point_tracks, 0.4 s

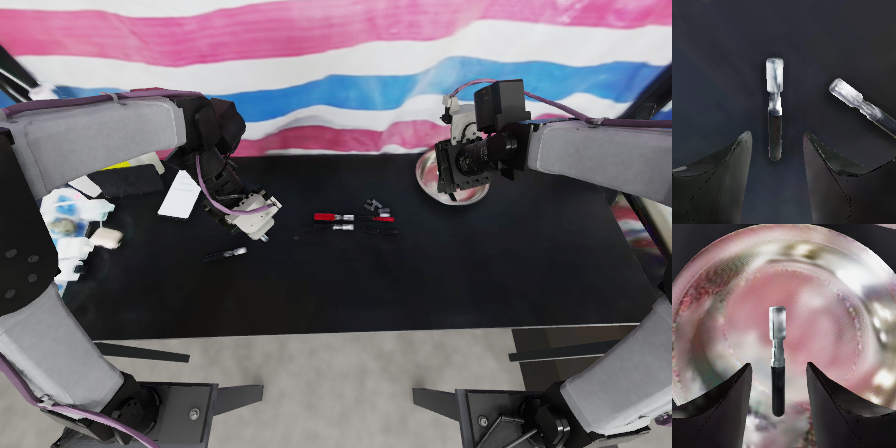R 245 -86 639, -13 -4 99, 96 -24 11, 40. L -180 -6 592, 31 63 71, -65 69 -33, 38. Camera 551, -1 -46 -89
0: (483.5, 178.2, 0.520)
1: (436.2, 187.4, 0.635)
2: (461.8, 181.1, 0.642)
10: (209.7, 176.3, 0.507)
11: (235.3, 231.1, 0.583)
12: (257.0, 211.2, 0.602)

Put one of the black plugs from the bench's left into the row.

0: (483.5, 178.2, 0.520)
1: (436.2, 187.4, 0.635)
2: (461.7, 181.2, 0.642)
10: (213.6, 180.0, 0.516)
11: (237.9, 234.8, 0.588)
12: (259.3, 215.5, 0.609)
